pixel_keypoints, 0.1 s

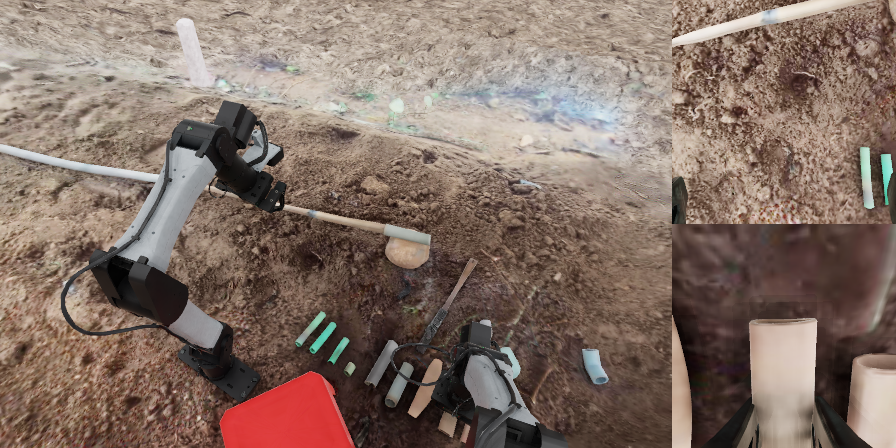R 249 396 813, 3 67 74, 85 36 -37, 28. L -162 -60 834, 23 30 93, 86 39 -34, 98. Camera 1254, 0 -66 -75

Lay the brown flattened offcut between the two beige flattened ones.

R627746501603766500622783504 L401424500449475498404444501
